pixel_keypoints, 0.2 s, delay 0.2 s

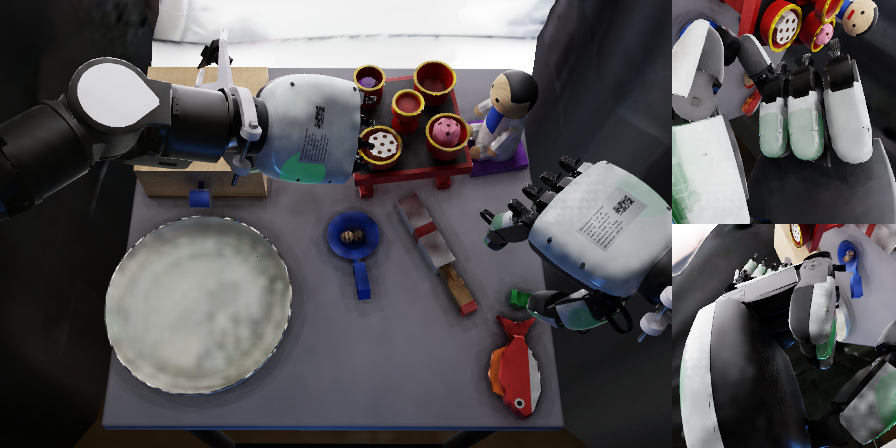R 170 42 611, -70 47 55, 55 83 -1, 51, tips 36 108 76, 38 32 83, 11 74 12, 24 73 -4, 37 72 -19. L -31 -74 681, 4 49 87, 100 -5 -2, 16, tips 50 -95 58, 49 -53 62, 29 -76 1, 46 -71 -7, 57 -73 -27. Camera 702, 0 -41 -91

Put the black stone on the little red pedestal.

R806475500661517500705619500t500500500i500500500 L515215481529343485504345485t500500500
